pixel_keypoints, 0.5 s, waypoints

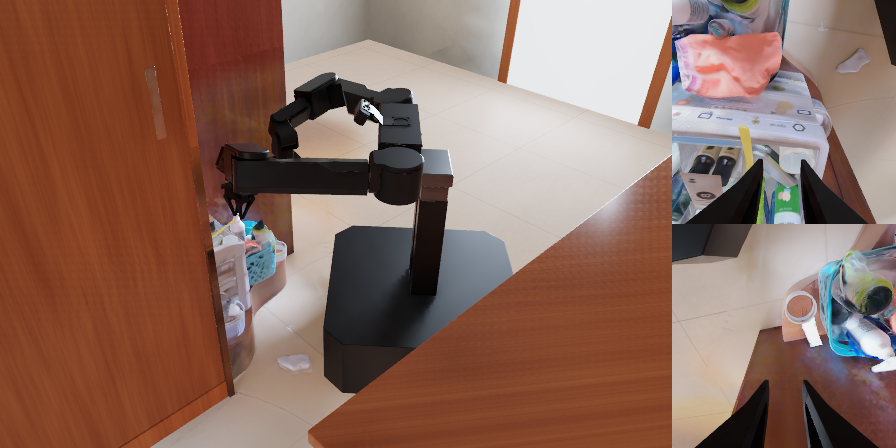R -173 -146 2027, -4 80 60, -86 28 -43, 25. L -302 -31 1838, -10 89 45, 77 35 -53, 28. Base. Camera 1344, 0 -83 -56

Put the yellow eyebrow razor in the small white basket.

R449393498455434501442442495 L399420506403478504392467508 B500500500
